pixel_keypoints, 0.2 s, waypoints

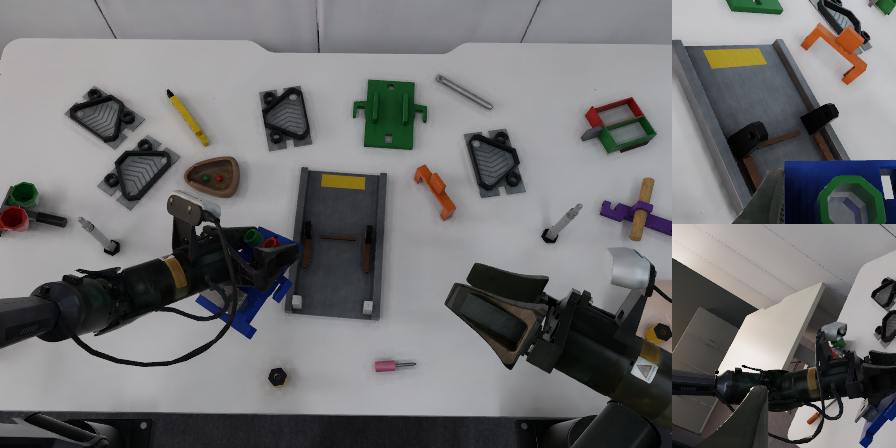R 127 58 499, -84 -45 32, 39 -8 92, 99. L -93 27 745, 73 -27 63, 68 23 -69, 88. Camera 858, 0 -38 -92

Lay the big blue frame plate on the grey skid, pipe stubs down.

R739690507608600482613591496 L362577476457528484431524456
